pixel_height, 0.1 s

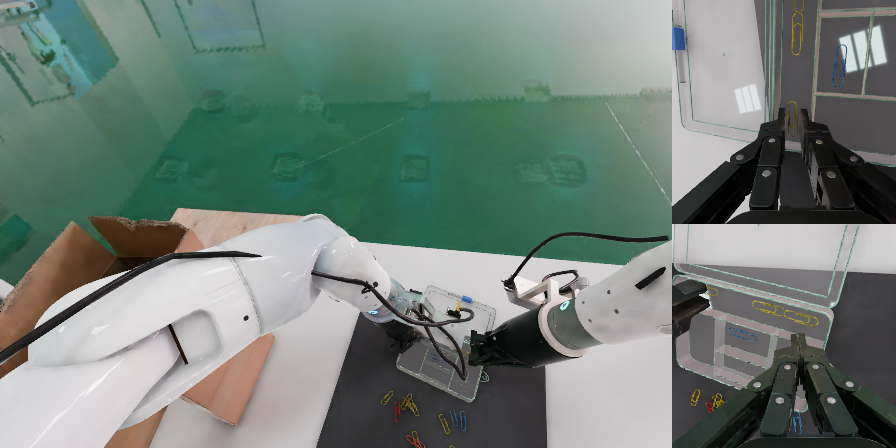R 177 676 222, -27 95 17, 91 31 -29, 0. L 88 689 284, 33 93 16, -42 29 -86, 11. Camera 713, -9 76 65, 99 12 0

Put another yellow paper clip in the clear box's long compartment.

R475361034499500500500 L422328043500500500501
